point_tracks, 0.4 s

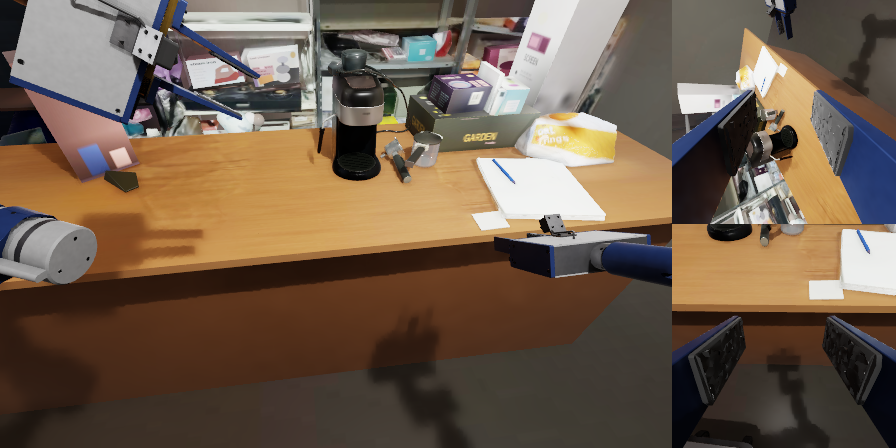R 341 35 606, -12 -5 99, 99 -10 12, 60. L -113 -152 365, 73 22 64, -45 86 22, 41. Base. Head -2 42. Camera 557, 0 -75 -66
0: (570.1, 250.9, 0.487)
1: (496.8, 244.5, 0.601)
2: (535.6, 240.1, 0.610)
10: (112.9, 25.9, 0.288)
11: (227.1, 116.2, 0.372)
12: (247.7, 65.1, 0.358)
base: (0.000, 0.000, 0.000)
head: (-0.035, 0.731)

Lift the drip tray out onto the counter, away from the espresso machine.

0: (570.1, 250.9, 0.487)
1: (496.8, 244.4, 0.601)
2: (535.8, 240.1, 0.610)
10: (112.9, 25.9, 0.288)
11: (227.3, 115.7, 0.371)
12: (247.5, 65.8, 0.358)
base: (0.020, 0.001, 0.000)
